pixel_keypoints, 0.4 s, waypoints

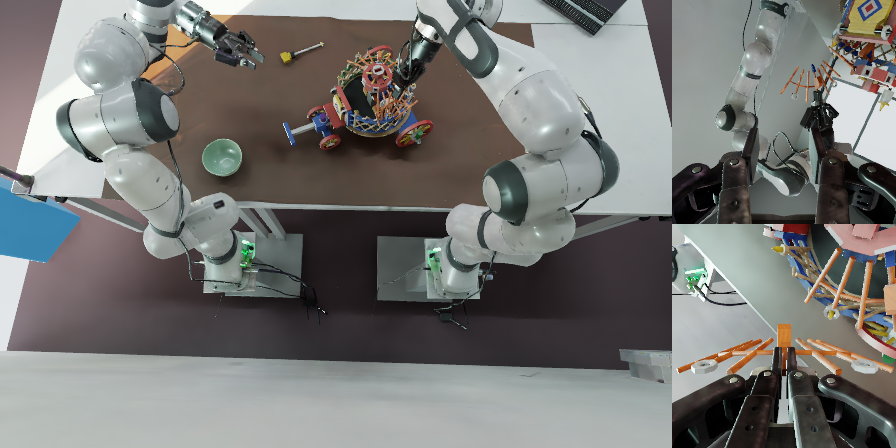R 173 -367 967, -36 58 74, 69 -37 62, 6. L -223 -456 965, 85 52 7, 40 -74 54, 41. Camera 1142, 0 -25 -97

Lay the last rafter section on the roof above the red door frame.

R564242486538298494542297488 L402237526444258515435271517
